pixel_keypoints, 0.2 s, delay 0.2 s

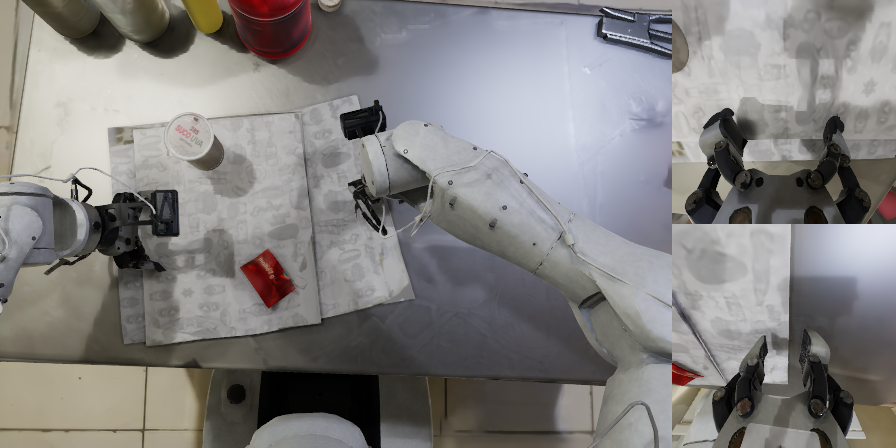R 80 -57 848, -3 8 100, 96 -26 5, 46. L -302 14 839, 39 4 92, 9 99 -9, 111. Camera 861, 3 -9 -100

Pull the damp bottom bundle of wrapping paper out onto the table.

R555436511540456511551452508 L268508508327566508323458507
